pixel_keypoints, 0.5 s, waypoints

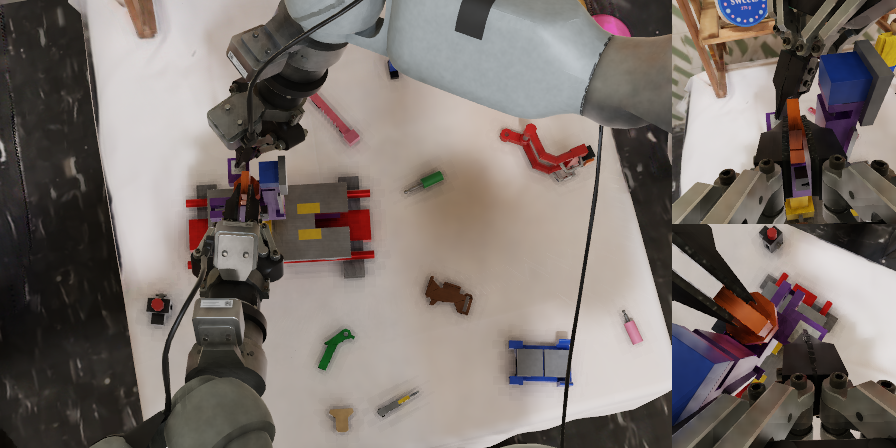R -105 -68 1208, -35 47 81, -62 -77 18, 0. L -98 -34 1169, 1 -73 68, 100 2 0, 8. Camera 1359, 0 -24 -97

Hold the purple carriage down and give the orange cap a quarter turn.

R441323504415423504404403504 L416578499422452500404454500
